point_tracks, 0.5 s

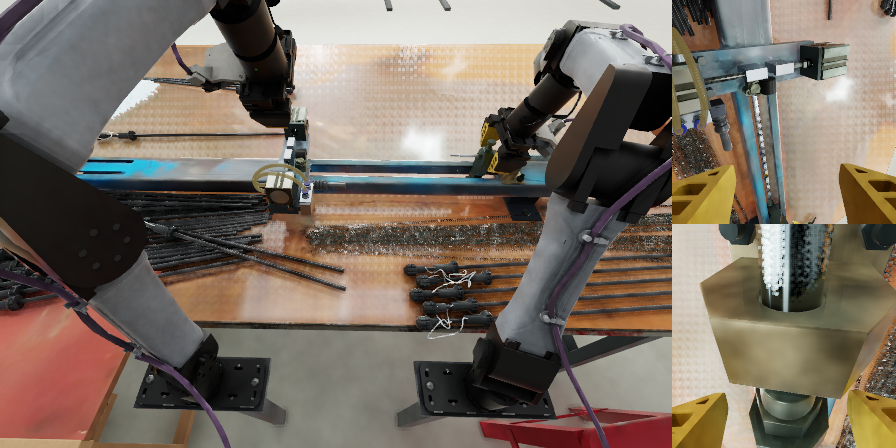R 337 -149 641, -20 46 87, 0 88 -47, 63. L -89 -203 479, 6 11 99, 6 -99 11, 57. Camera 551, -1 -61 -80
0: (533.4, 112.1, 0.537)
1: (486.0, 141.2, 0.660)
2: (495.5, 170.8, 0.622)
10: (256.9, 47.0, 0.360)
11: (283.0, 76.8, 0.483)
12: (279.4, 121.8, 0.474)

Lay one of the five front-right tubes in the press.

0: (619.9, 97.0, 0.436)
1: (553.8, 138.5, 0.555)
2: (561.3, 157.5, 0.538)
10: (258.4, 43.3, 0.339)
11: (280.6, 76.8, 0.463)
12: (278.8, 123.3, 0.454)
